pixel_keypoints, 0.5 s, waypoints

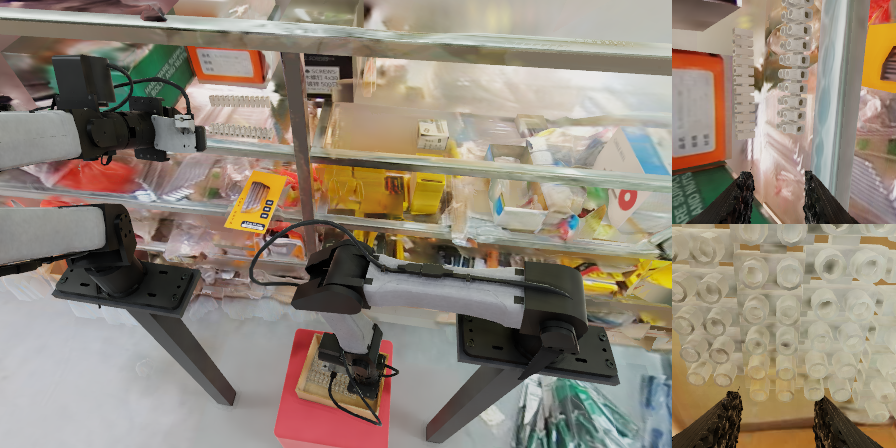R 78 396 928, 8 65 76, 34 -73 59, 38. L -278 -179 697, 38 -27 89, -5 95 31, 27. Camera 1243, 0 -62 -78

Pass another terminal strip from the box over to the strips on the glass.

R526710500520755501528716505 L288367476348379477348344479
